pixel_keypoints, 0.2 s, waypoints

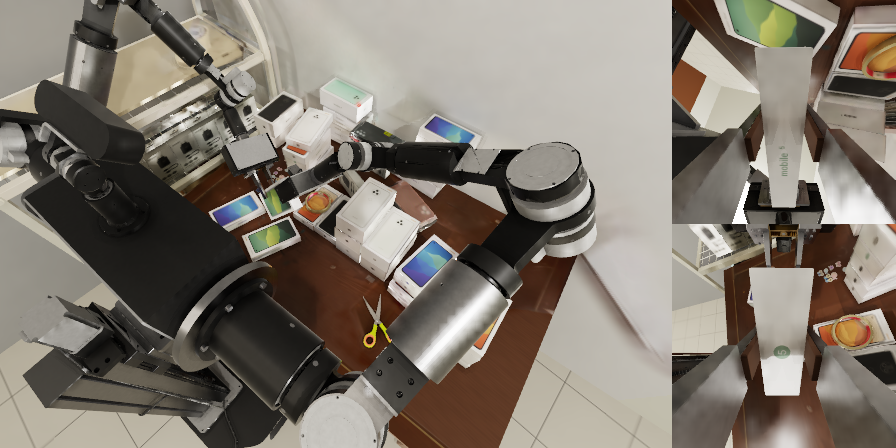R -128 -81 867, -53 17 83, 73 -41 55, 29. L -197 -94 950, 43 90 9, 73 -41 55, 29. Camera 918, 0 -53 -85

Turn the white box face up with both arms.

R486429533456452520461450505 L421396512437452495432453508
